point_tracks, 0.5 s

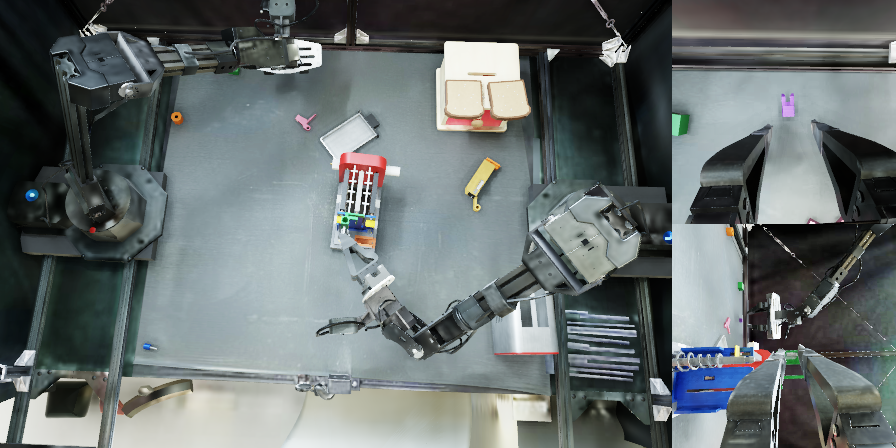R 15 28 896, -60 -77 22, -1 -27 -96, 10. L -105 -352 1126, 0 -25 97, 100 -2 -1, 34. Camera 1035, -1 -26 -97
0: (387.5, 294.6, 0.870)
1: (344.6, 242.0, 0.910)
2: (344.8, 237.9, 0.881)
10: (282.9, 61.0, 1.009)
11: (300.7, 63.7, 1.125)
12: (276.2, 64.3, 1.126)

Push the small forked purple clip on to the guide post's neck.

0: (387.5, 294.6, 0.869)
1: (344.6, 241.3, 0.905)
2: (344.8, 238.6, 0.886)
10: (282.7, 62.0, 1.020)
11: (300.0, 64.7, 1.136)
12: (275.9, 65.0, 1.136)
